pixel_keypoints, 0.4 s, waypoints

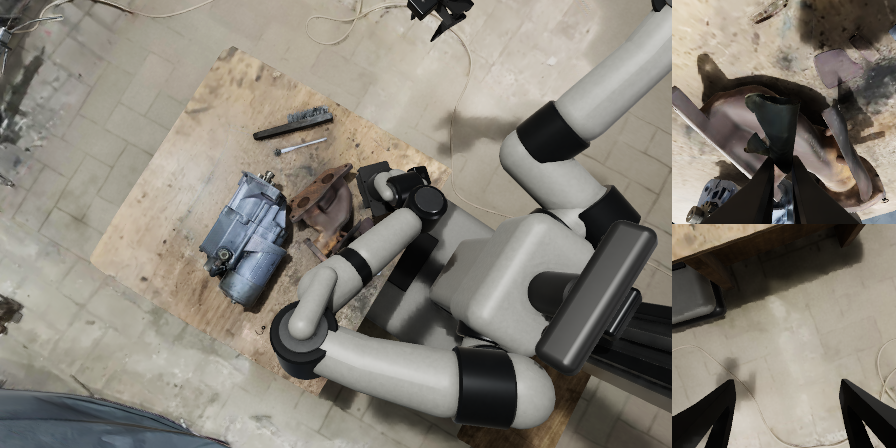R 191 -425 873, -32 34 88, -65 -76 6, 61. L 68 -57 892, -23 16 96, 30 95 -8, 10. Camera 1021, 0 -7 -100

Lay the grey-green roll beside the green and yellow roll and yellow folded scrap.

R621138500602228500575184500 L512559465500568471498551471
